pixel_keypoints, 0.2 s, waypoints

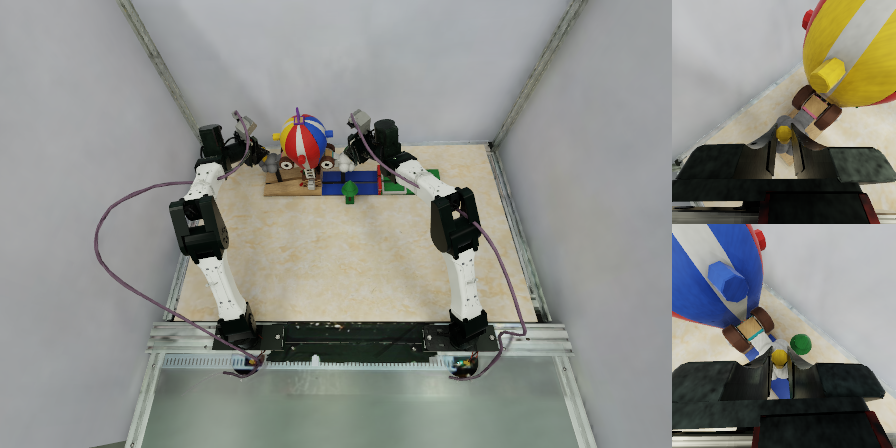R 42 -251 1043, -66 -42 62, 70 -64 31, 20. L -242 -249 1054, 68 -45 58, 71 60 -37, 20. Camera 972, -4 -49 -87

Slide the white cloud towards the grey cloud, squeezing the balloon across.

R546404498515392500521385497 L394409499427395501422388498
